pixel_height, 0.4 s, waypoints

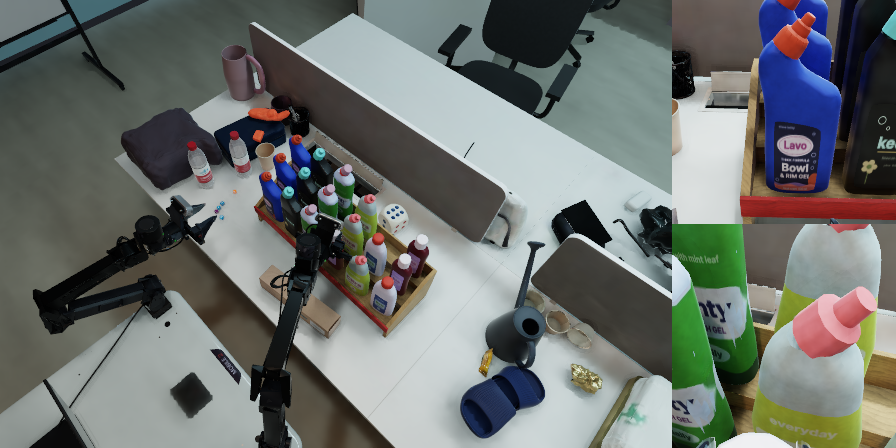R 3 1066 635, 41 39 82, 89 0 -45, 33. L -380 1077 710, 69 17 70, 71 0 -70, 57. Camera 1364, 0 85 53, 100 -1 0

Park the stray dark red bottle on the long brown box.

R325242311500500500467 L207213287500500500501
